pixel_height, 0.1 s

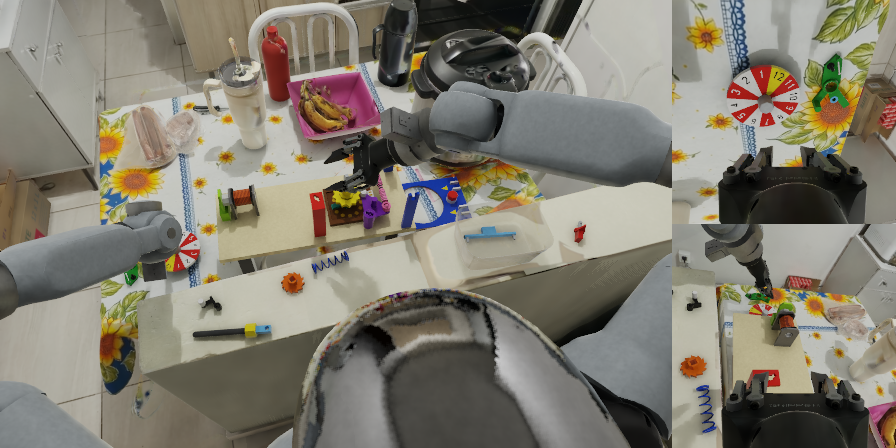R -15 675 529, -69 70 21, -3 -32 95, 52. L -414 887 534, -31 80 51, -94 -21 -25, 34. Camera 1019, 0 85 53, 100 0 0

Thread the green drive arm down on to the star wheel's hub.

R328175343500500500501 L154235109505476496499
